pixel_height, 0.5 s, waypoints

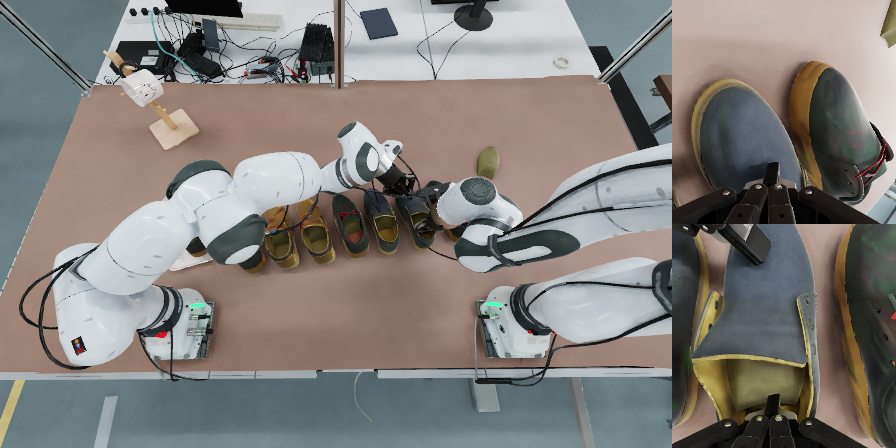R 298 863 306, -1 99 11, 97 -2 24, 0. L 253 858 431, 67 71 -23, 74 -67 9, 0. Camera 931, -1 94 35, 100 1 0

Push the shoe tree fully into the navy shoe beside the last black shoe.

R425231057504498502500 L408197062501501500501
